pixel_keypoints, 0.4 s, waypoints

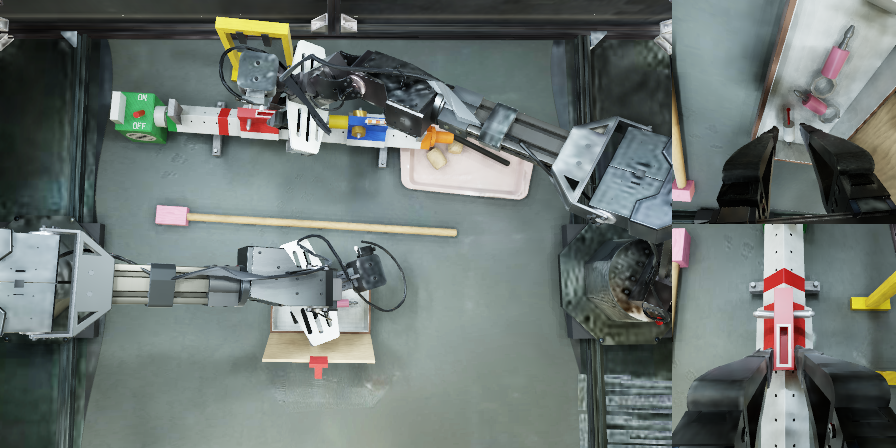R -96 -164 808, -61 5 79, 8 -99 12, 14. L -64 115 863, -16 16 97, 33 94 -10, 21. Camera 897, 1 -10 -99

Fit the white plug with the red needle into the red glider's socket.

R483310500436347501438328499 L466602506462622505455590505
